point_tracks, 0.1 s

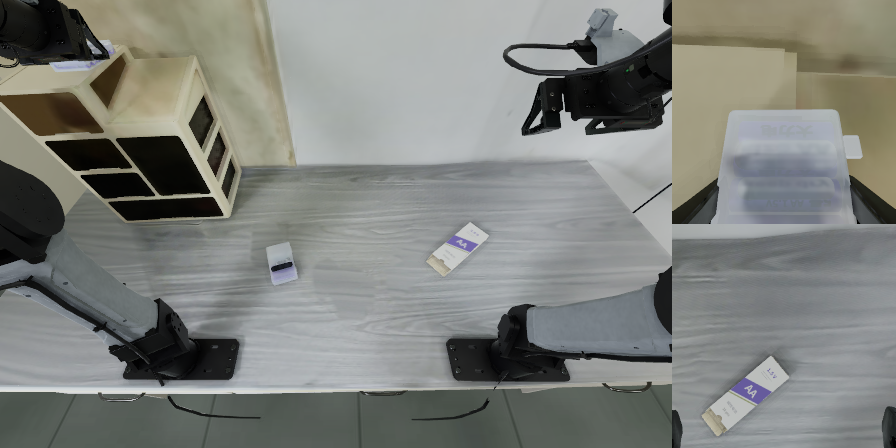R 351 -152 417, 1 14 99, 100 0 -2, 98. L -432 -292 457, -5 -23 97, 99 -10 3, 56. Camera 553, -3 -60 -80
0: (649.3, 73.4, 0.298)
1: (522.8, 126.9, 0.418)
2: (599.5, 126.8, 0.416)
10: (1.6, 16.8, 0.340)
11: (106.1, 51.3, 0.458)
12: (60.5, 55.1, 0.456)

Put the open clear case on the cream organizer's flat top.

10: (-31.7, 0.2, 0.327)
11: (81.3, 34.1, 0.441)
12: (41.7, 36.2, 0.441)
